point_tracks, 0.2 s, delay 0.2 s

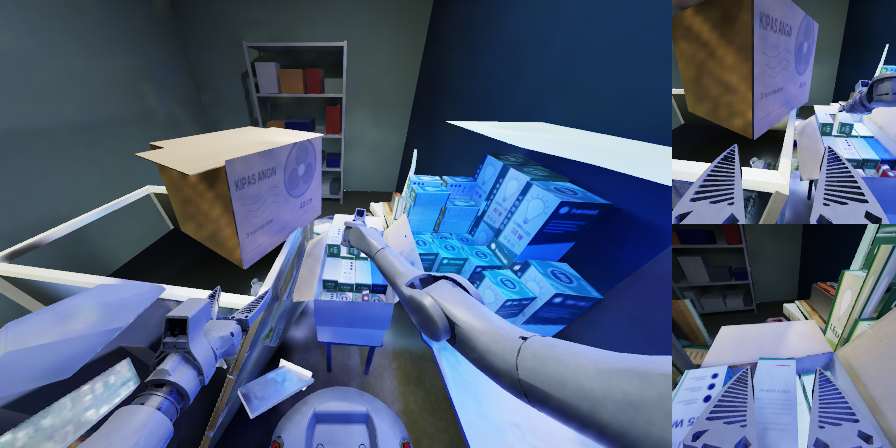R 124 34 958, 21 1 98, 96 16 -21, 90. L -235 173 494, 0 -27 96, 100 3 1, 119. Base. Camera 716, 0 -81 -58
0: (358.9, 231.6, 0.840)
1: (350.2, 229.0, 0.969)
2: (372.4, 232.7, 0.946)
10: (215.8, 329.0, 0.378)
11: (271.3, 292.5, 0.494)
12: (216.6, 291.2, 0.493)
base: (0.000, 0.000, 0.000)

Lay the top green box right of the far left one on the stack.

0: (358.8, 232.5, 0.844)
1: (350.0, 229.7, 0.973)
2: (372.4, 233.5, 0.950)
10: (215.9, 328.9, 0.379)
11: (271.3, 292.4, 0.495)
12: (216.7, 291.2, 0.494)
base: (0.000, 0.000, 0.001)
